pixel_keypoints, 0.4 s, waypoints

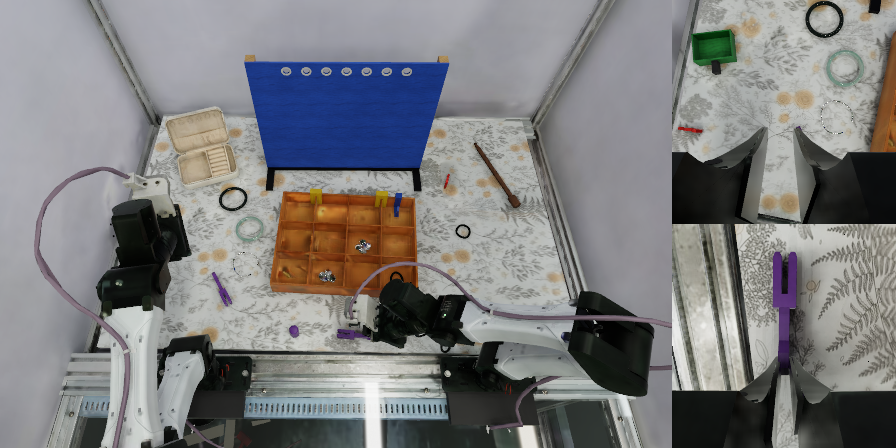R 86 251 957, -64 33 69, 10 -86 51, 8. L -322 22 852, -14 -40 90, 99 -13 10, 23. Camera 981, 0 -50 -87

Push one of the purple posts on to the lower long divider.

R559610418528627453526613443 L327561500353515501328519500
